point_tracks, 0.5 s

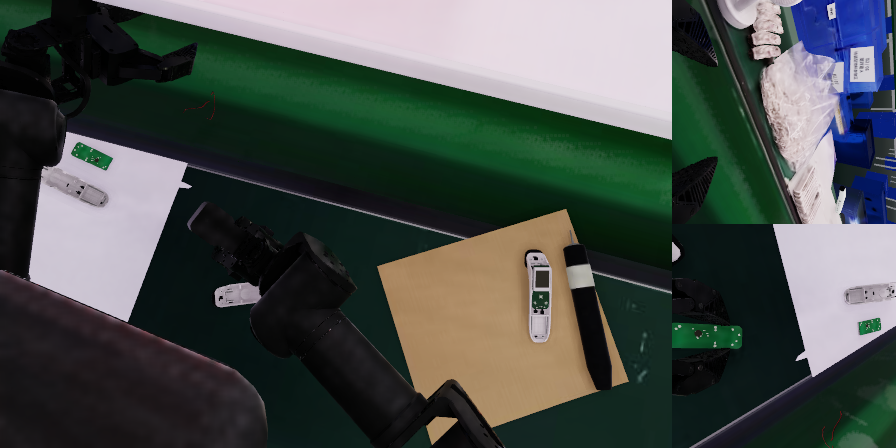R -192 24 943, -47 -17 87, 58 -80 15, 28. L -233 -305 813, 56 -49 67, 74 65 -14, 95. Camera 945, 0 -19 -98
0: (249.9, 252.1, 0.839)
1: (219.7, 248.4, 0.940)
2: (236.0, 226.7, 0.947)
10: (117.9, 45.6, 0.732)
11: (209.9, 47.2, 0.805)
12: (156.9, 1.9, 0.820)

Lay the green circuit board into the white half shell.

0: (258.0, 251.0, 0.816)
1: (226.9, 239.1, 0.915)
2: (234.6, 230.0, 0.919)
10: (121.8, 64.6, 0.735)
11: (215.8, 65.8, 0.795)
12: (170.5, 27.2, 0.827)
